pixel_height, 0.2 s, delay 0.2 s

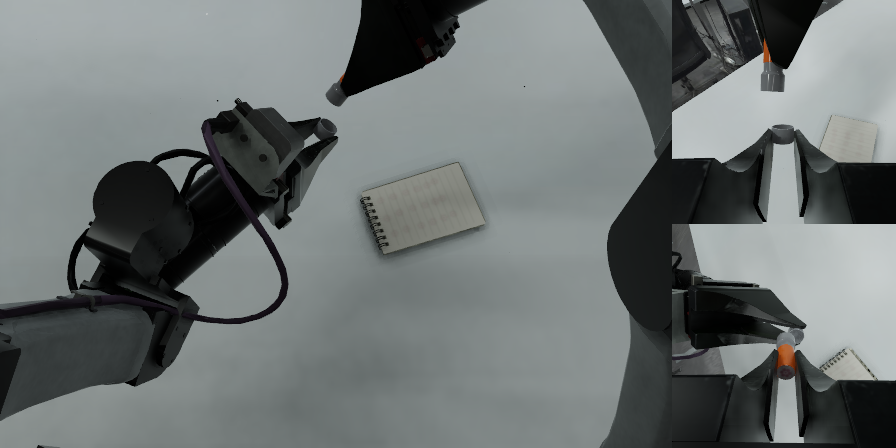R 6 483 359, -83 55 -6, 32 57 76, 14. L -29 542 335, 72 -4 69, 68 20 -71, 18. Camera 702, -2 91 41, 100 2 0

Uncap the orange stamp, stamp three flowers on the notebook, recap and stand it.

R404094182509500476486 L320136157499501500482
